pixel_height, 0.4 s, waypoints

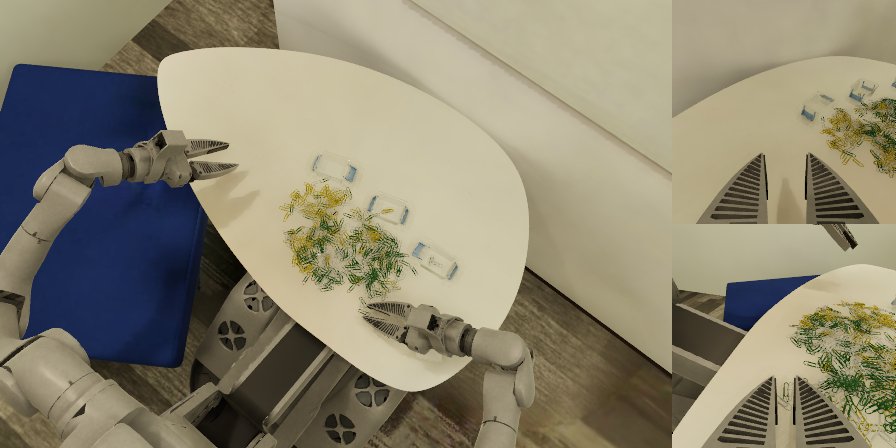R 81 1345 192, -77 56 31, 37 -1 93, 20. L -250 1257 540, 71 61 34, 43 0 -90, 47. Camera 1383, 0 96 29, 100 0 0

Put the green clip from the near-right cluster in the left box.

R370313037500500500499 L227157126500500500501
